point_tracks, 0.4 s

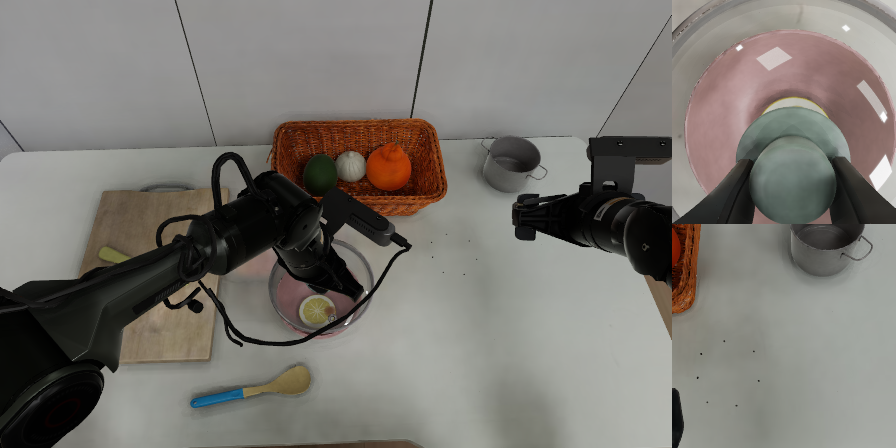R 291 -18 632, 0 -14 99, 100 1 0, 99. L -25 73 696, 13 40 91, 78 53 -34, 31. Camera 750, 0 -55 -84
0: (610.1, 223.2, 0.513)
1: (513.1, 209.5, 0.632)
2: (604.4, 210.5, 0.631)
10: (302.6, 244.6, 0.587)
11: (332.5, 284.8, 0.687)
12: (305.3, 264.8, 0.705)

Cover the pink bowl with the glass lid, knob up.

0: (610.2, 223.2, 0.513)
1: (512.9, 209.6, 0.632)
2: (604.7, 210.6, 0.631)
10: (305.3, 255.6, 0.612)
11: (325.3, 286.8, 0.718)
12: (315.0, 279.1, 0.725)
